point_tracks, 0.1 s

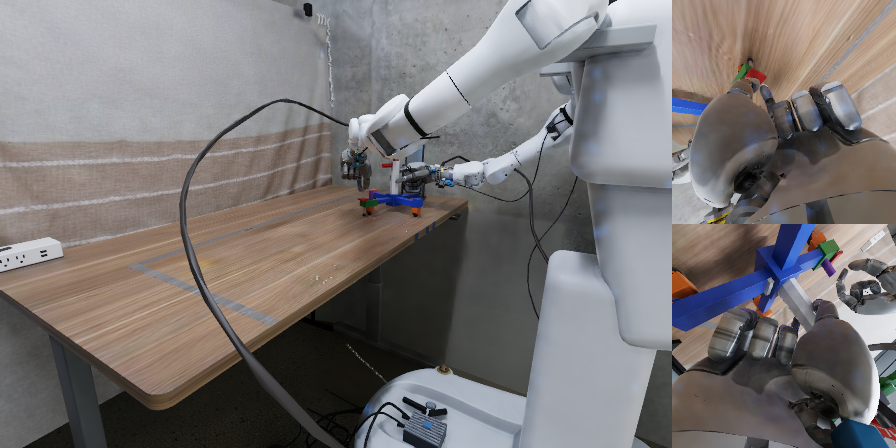R 224 -163 1388, -83 52 -21, 38 25 -89, 28, tips -50 -143 233, -47 -180 234, -20 -142 134, 1 -143 131, 21 -149 123. L 93 -117 1295, 2 96 29, -49 -25 83, 3, tips -59 158 214, -59 169 214, -32 149 122, -11 151 120, 9 157 112. Camera 329, 0 -96 -27
0: (420.2, 165.4, 1.413)
1: (392.0, 179.9, 1.410)
2: (398.7, 181.8, 1.367)
3: (-0.050, -0.143, 0.233)
4: (-0.047, -0.180, 0.234)
5: (-0.020, -0.142, 0.134)
6: (0.001, -0.143, 0.131)
7: (0.021, -0.149, 0.123)
10: (362.6, 156.3, 1.259)
11: (360.7, 190.1, 1.304)
12: (364.2, 191.3, 1.285)
13: (-0.059, 0.158, 0.214)
14: (-0.059, 0.169, 0.214)
15: (-0.032, 0.149, 0.122)
16: (-0.011, 0.151, 0.120)
17: (0.009, 0.157, 0.112)

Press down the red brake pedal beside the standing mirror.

0: (420.6, 167.1, 1.411)
1: (391.2, 181.5, 1.416)
2: (400.6, 184.0, 1.356)
3: (-0.054, -0.135, 0.235)
4: (-0.050, -0.189, 0.235)
10: (355.9, 149.2, 1.210)
11: (356.3, 183.9, 1.262)
12: (360.1, 185.0, 1.245)
14: (-0.059, 0.169, 0.215)
